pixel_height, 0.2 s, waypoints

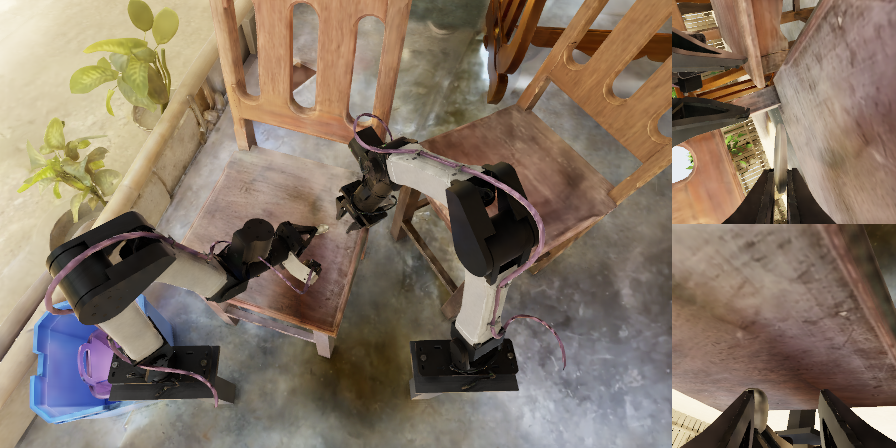R 19 784 425, -44 89 -11, 59 19 -79, 33. L -58 786 403, 67 42 62, -43 89 -14, 6. Camera 1367, 0 88 47, 100 0 0

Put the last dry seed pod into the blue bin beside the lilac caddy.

R369235603517488501547 L284226591484476490495
